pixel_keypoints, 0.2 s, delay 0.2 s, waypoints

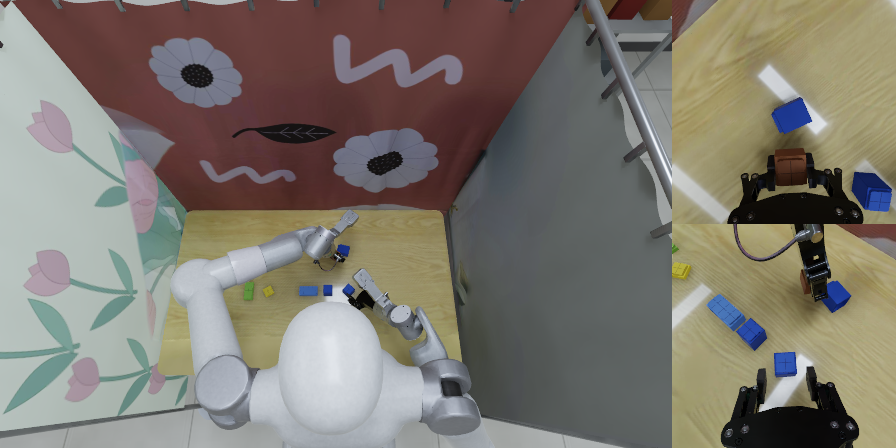R 66 223 1200, -49 -17 85, 71 -65 28, 43. L -6 106 1283, 16 20 97, 81 54 -25, 31. Camera 1288, -1 -41 -91

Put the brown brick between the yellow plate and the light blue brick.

R545600530513596515525570520 L478553493490563495482554493
